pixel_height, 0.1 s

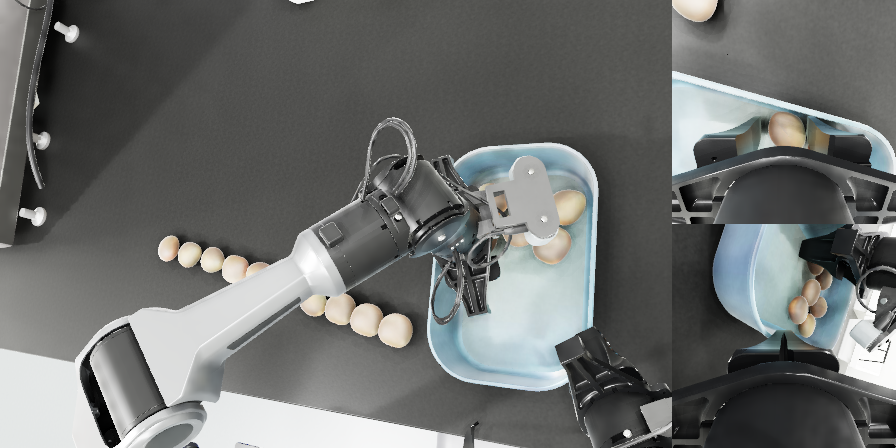R -106 623 49, -31 57 76, -24 -82 52, 0. L -225 671 165, -13 99 7, -15 -9 98, 47. Camera 693, -50 83 26, 86 52 0

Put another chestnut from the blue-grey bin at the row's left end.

R595348065497500499500 L476246019499499498496
